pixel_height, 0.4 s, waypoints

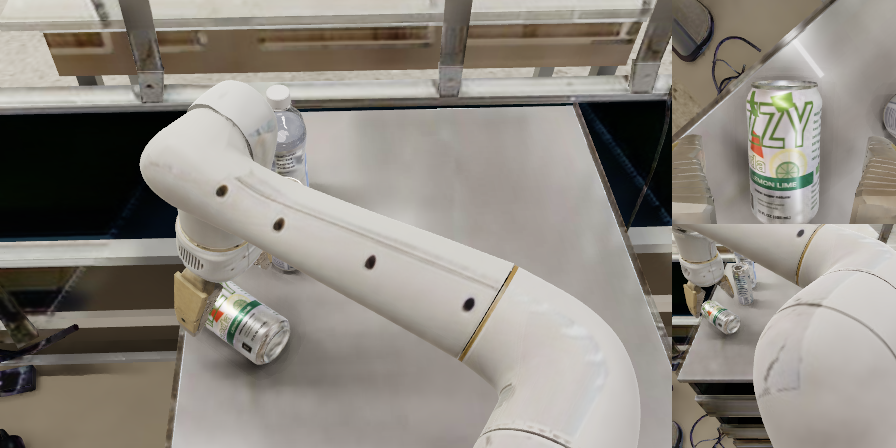R -131 703 463, -11 99 9, 62 0 79, 107. Camera 771, 0 78 63, 100 0 0

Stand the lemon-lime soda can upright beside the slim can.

R229311030491500489490
